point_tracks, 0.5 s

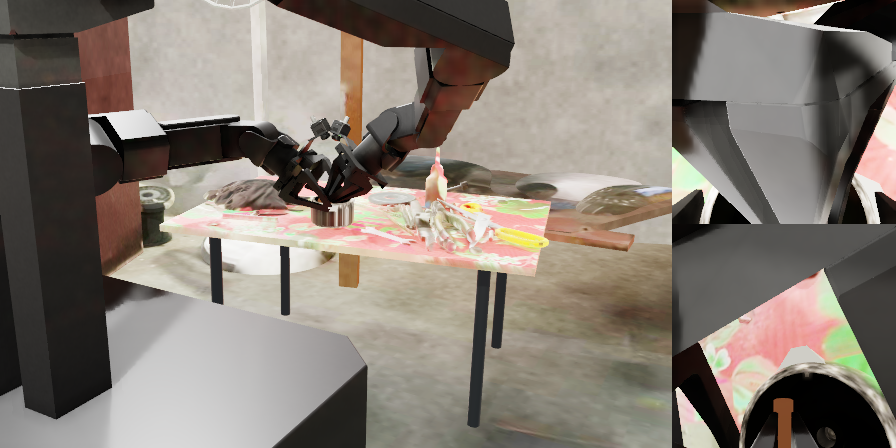R -14 -44 1267, -69 66 30, 57 24 79, 6. L -7 -43 1274, 77 63 -9, -33 27 -91, 75. Camera 361, 1 -96 -28
0: (377.0, 150.9, 1.231)
1: (323.9, 196.5, 1.257)
2: (332.5, 200.4, 1.277)
10: (279.7, 156.9, 1.285)
11: (322.9, 206.3, 1.231)
12: (340.9, 193.3, 1.317)

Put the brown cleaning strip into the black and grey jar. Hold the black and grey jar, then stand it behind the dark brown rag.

0: (376.2, 151.1, 1.232)
1: (321.0, 195.7, 1.252)
2: (333.8, 201.5, 1.283)
10: (279.8, 156.9, 1.285)
11: (323.5, 205.9, 1.233)
12: (340.5, 193.6, 1.315)
